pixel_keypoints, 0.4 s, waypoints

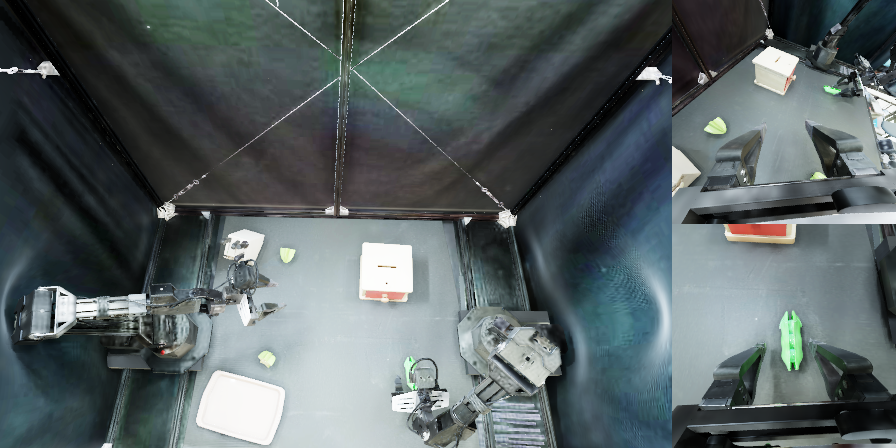R 214 440 1135, -7 -30 95, 100 -4 6, 61. L -156 191 1070, 85 1 53, 36 73 -58, 61. Camera 1232, 2 -45 -89

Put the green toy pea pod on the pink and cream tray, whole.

R585769513560725512588722511
